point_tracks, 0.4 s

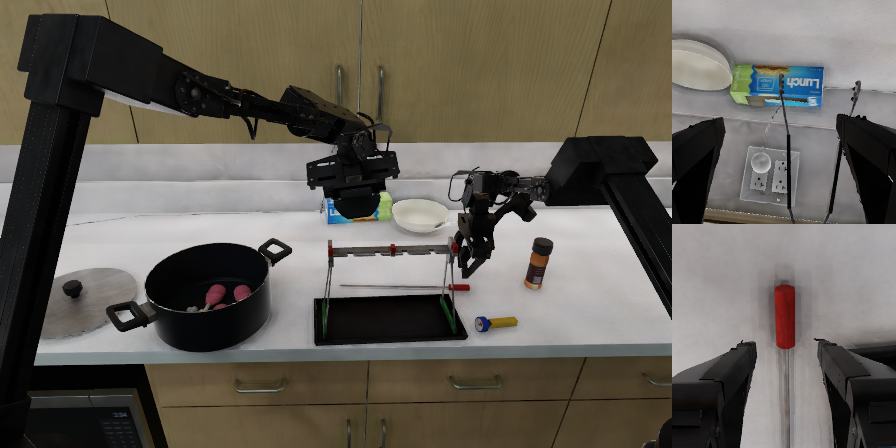R 286 100 939, 0 87 49, -5 49 -87, 36. L 36 -57 781, 10 41 91, -99 13 5, 65. Camera 591, 0 -88 -47
0: (472.8, 221.8, 0.880)
1: (461.8, 261.7, 0.963)
2: (467.1, 276.2, 0.915)
10: (351.4, 157.7, 0.672)
11: (332.9, 196.4, 0.783)
12: (378.2, 190.3, 0.779)

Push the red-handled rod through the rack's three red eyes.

0: (467.9, 232.0, 0.894)
1: (457.4, 270.4, 0.977)
2: (461.9, 284.0, 0.933)
10: (345.6, 147.0, 0.704)
11: (321.7, 179.5, 0.816)
12: (366.0, 178.6, 0.817)
